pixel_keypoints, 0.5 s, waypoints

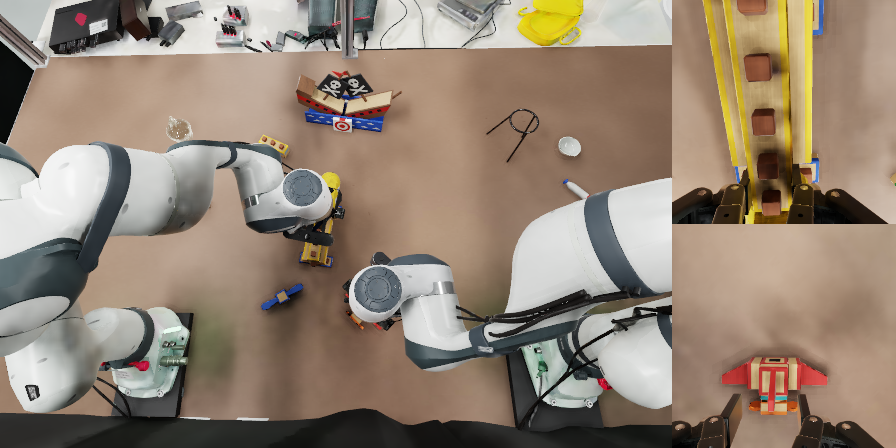R 76 209 821, 4 32 95, 71 66 -25, 49. L -39 -30 939, 6 10 99, -98 -20 8, 32. Camera 946, -4 -32 -95

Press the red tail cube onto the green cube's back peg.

R532617484515600493546647480 L482475500475481501498488499
